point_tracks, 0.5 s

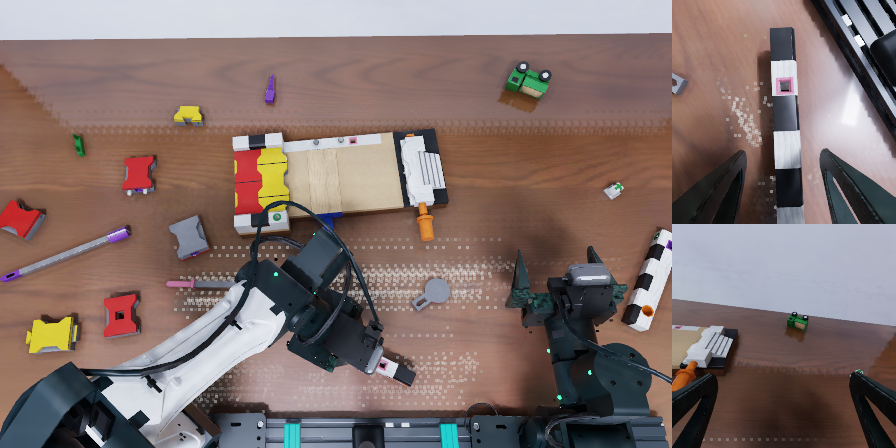R 300 45 648, 2 -89 45, 99 -6 -15, 91. L 19 183 717, 48 50 72, -46 84 -28, 54. Camera 794, -2 -35 -93
0: (572.6, 344.5, 0.594)
1: (512.3, 258.5, 0.657)
2: (597.7, 254.7, 0.640)
10: (307.6, 315.4, 0.631)
11: (337.3, 366.3, 0.707)
12: (359.4, 322.1, 0.728)

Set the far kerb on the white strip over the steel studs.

0: (572.6, 344.5, 0.594)
1: (512.3, 258.4, 0.657)
2: (597.7, 254.7, 0.639)
10: (316.5, 324.7, 0.652)
11: (344.7, 373.6, 0.728)
12: (364.7, 329.8, 0.750)
